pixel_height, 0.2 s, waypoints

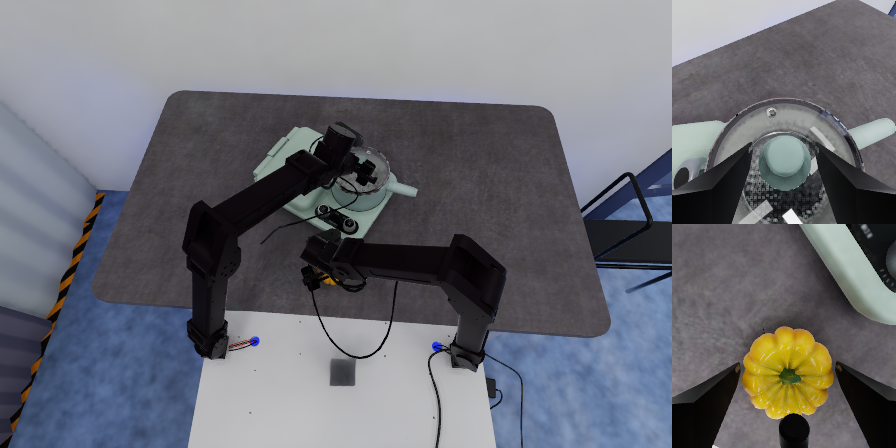R -20 880 326, -13 94 33, 91 -2 40, 88. L 53 740 570, 49 64 59, 77 0 -64, 55. Camera 920, -1 89 46, 100 1 0

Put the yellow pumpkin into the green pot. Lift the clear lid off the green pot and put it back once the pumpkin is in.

R333269039499499500500 L360161180500500500499
